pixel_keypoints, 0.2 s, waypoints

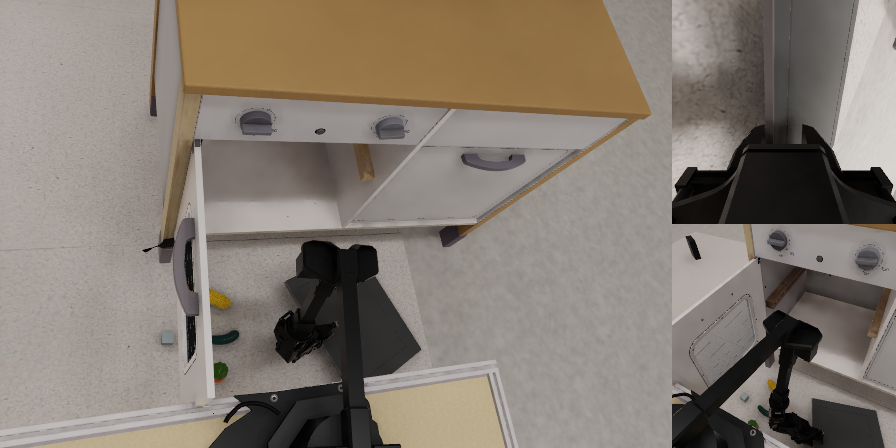R -28 225 1089, 34 4 94, 78 -57 -26, 25. Camera 1112, 34 -38 -86

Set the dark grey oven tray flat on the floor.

R454688521468682520487663519
